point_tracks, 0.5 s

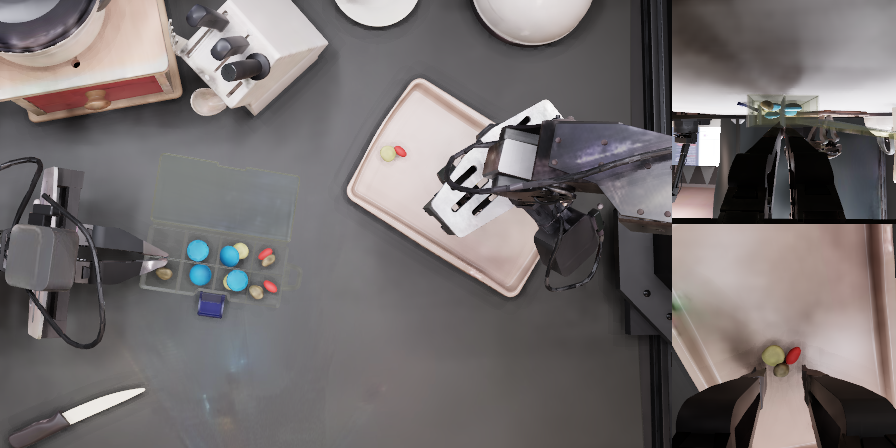R 131 -54 709, -13 4 99, -73 67 -12, 25. L -174 32 648, 84 10 54, 9 -99 6, 0. Camera 702, 12 -4 -99
0: (502.7, 157.3, 0.590)
1: (475.3, 159.1, 0.712)
2: (444.7, 187.4, 0.706)
10: (19.9, 246.3, 0.584)
11: (156.7, 246.6, 0.649)
12: (154.5, 267.5, 0.647)

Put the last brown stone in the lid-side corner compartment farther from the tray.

0: (501.0, 157.3, 0.597)
1: (467.4, 167.8, 0.717)
2: (454.0, 180.2, 0.715)
10: (14.1, 245.0, 0.589)
11: (148.9, 245.0, 0.657)
12: (146.9, 265.4, 0.656)
